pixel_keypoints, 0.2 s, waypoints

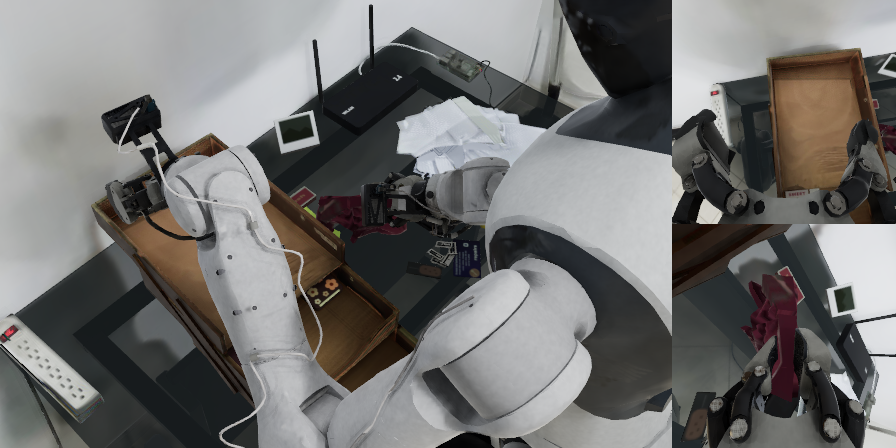R 59 -39 1329, -75 5 66, -4 -100 3, 16. L -258 -61 1053, -50 -11 86, 78 -48 40, 120. Camera 1137, 0 -63 -78

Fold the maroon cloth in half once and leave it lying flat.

R587460499533481500532455500
